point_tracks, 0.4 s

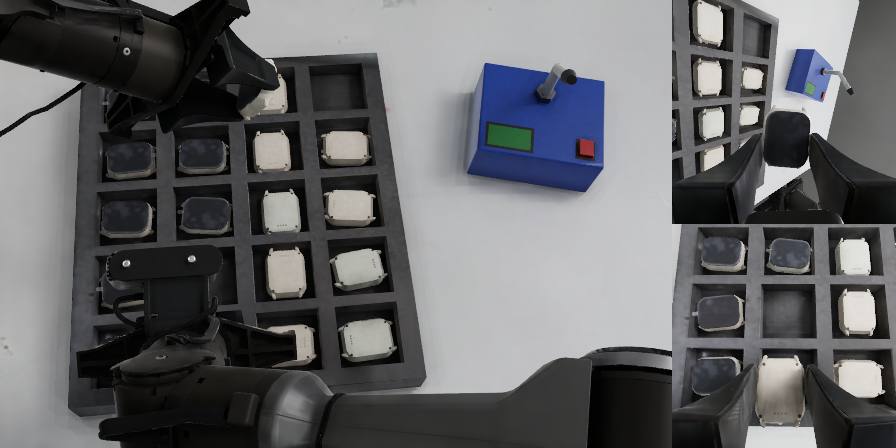R -121 94 659, -12 -6 99, 99 -6 11, 37. L -75 -110 627, 70 12 71, 67 -47 -58, 38. Camera 724, 5 -41 -91
0: (184.1, 368.0, 0.540)
1: (161.4, 335.6, 0.656)
2: (228.8, 330.7, 0.663)
10: (111.6, 46.9, 0.542)
11: (266.4, 68.0, 0.610)
12: (223.5, 108.6, 0.644)

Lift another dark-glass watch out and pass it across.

0: (188.0, 367.2, 0.543)
1: (174.4, 332.6, 0.660)
2: (228.8, 328.2, 0.664)
10: (111.7, 47.0, 0.542)
11: (262.3, 72.0, 0.613)
12: (227.4, 105.0, 0.640)
